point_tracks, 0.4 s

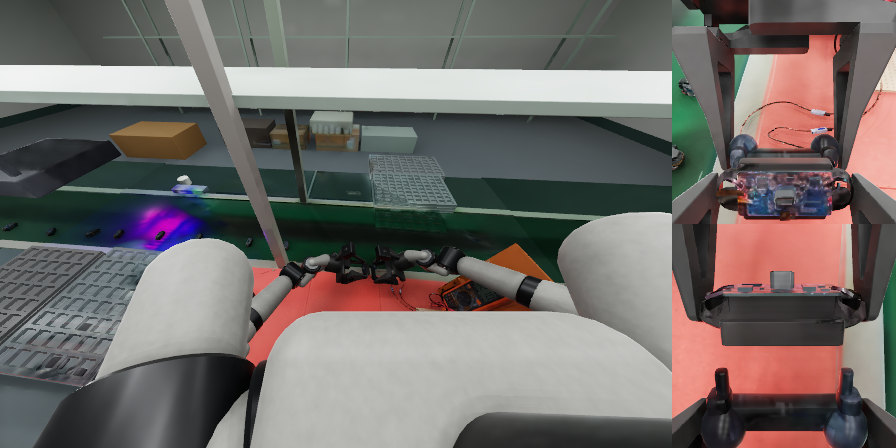R 143 177 679, -72 48 50, 0 -73 69, 64. L 95 159 658, 95 22 24, 0 73 -68, 55. Base. Camera 694, 0 -69 -72
0: (405.6, 260.3, 0.618)
1: (377.3, 284.0, 0.650)
2: (373.9, 263.0, 0.707)
10: (330.5, 263.4, 0.630)
11: (364.3, 279.3, 0.632)
12: (362.2, 260.0, 0.684)
base: (0.000, 0.000, 0.000)

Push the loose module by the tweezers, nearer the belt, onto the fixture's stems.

0: (405.8, 260.5, 0.619)
1: (376.7, 278.7, 0.664)
2: (374.9, 268.0, 0.694)
10: (335.4, 264.1, 0.640)
11: (367.9, 275.2, 0.654)
12: (367.0, 266.3, 0.678)
